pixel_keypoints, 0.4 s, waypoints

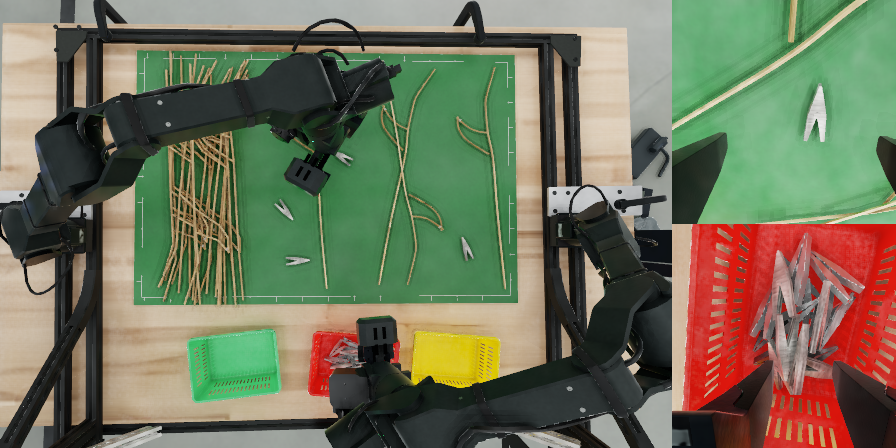R 59 249 637, -17 10 98, -6 -99 9, 31. L 0 -125 653, 15 16 97, 50 -86 6, 80. Camera 703, 3 -3 -100

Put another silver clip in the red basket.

R558760436536747447534695449 L488355500514362500486432500
